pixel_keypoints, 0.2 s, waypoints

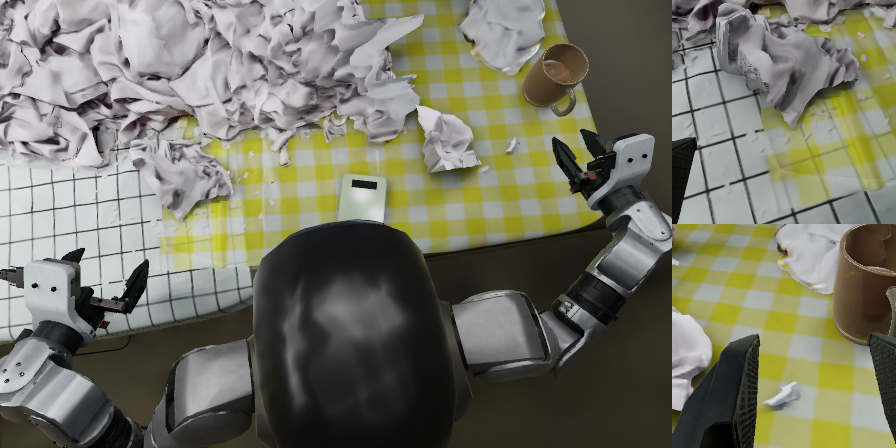R 346 -124 654, -28 -82 50, 96 -28 9, 41. L -289 45 572, 14 -68 72, 99 17 -4, 82. Camera 755, 0 -20 -98

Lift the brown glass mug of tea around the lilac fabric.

R785456514722369517758356515
